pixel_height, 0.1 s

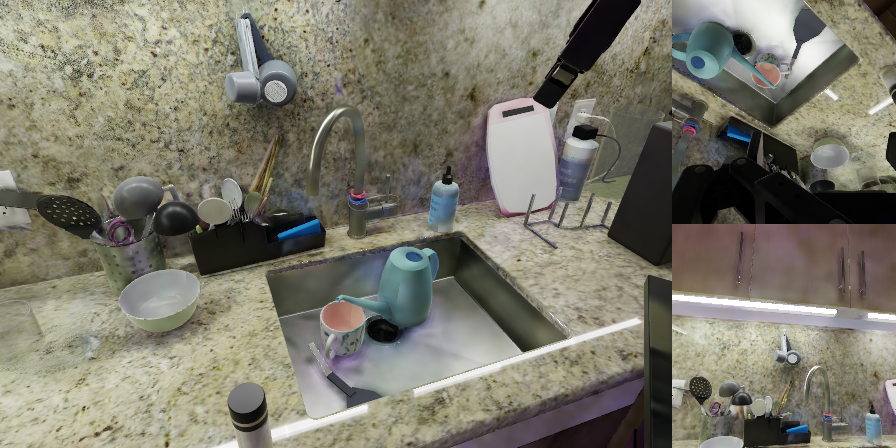R 225 116 449, -33 92 20, -50 1 -87, 87. Camera 592, 0 53 85, 100 0 0

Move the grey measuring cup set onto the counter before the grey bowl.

R502100459517490498500
